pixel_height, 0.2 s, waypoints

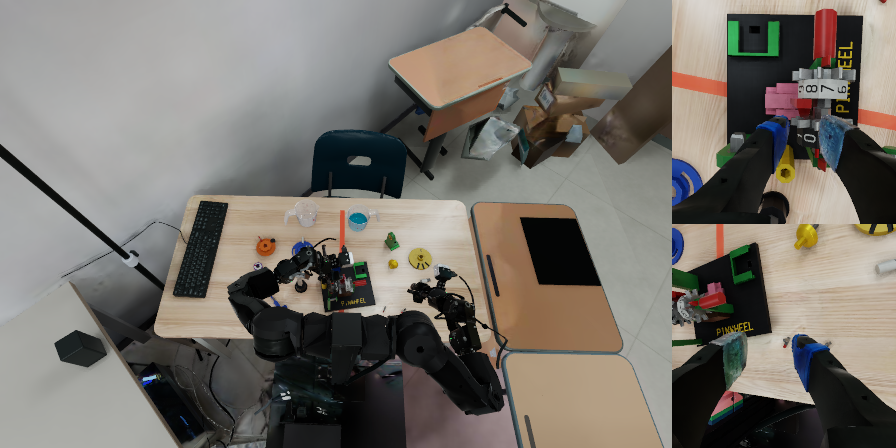R 277 1058 380, -32 75 58, 91 41 -3, 28. L 34 1125 449, 51 86 9, 16 1 -99, 20. Camera 1268, 2 87 50, 100 -2 0

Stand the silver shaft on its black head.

R417288210500500500501 L338271184499499499512
